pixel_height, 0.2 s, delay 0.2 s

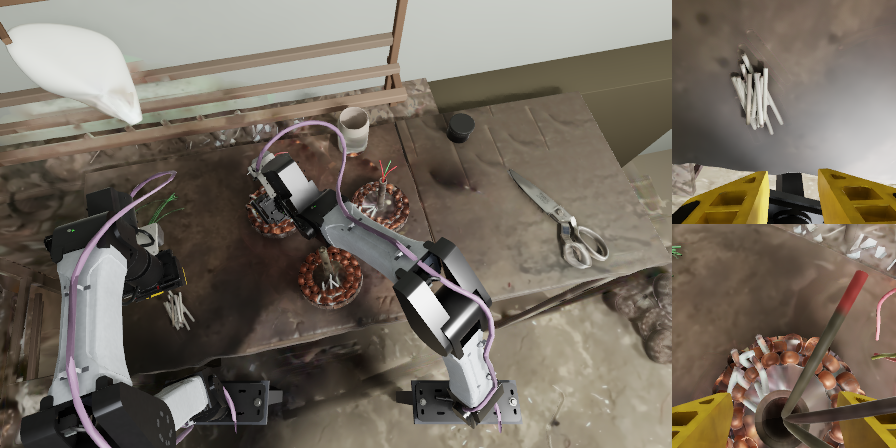R -143 753 393, -50 69 53, 72 0 69, 55. L -321 718 183, 0 100 0, 93 0 37, 25. Camera 867, -1 92 39, 100 1 0

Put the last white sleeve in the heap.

R272193124501500501515 L167285150500500500501
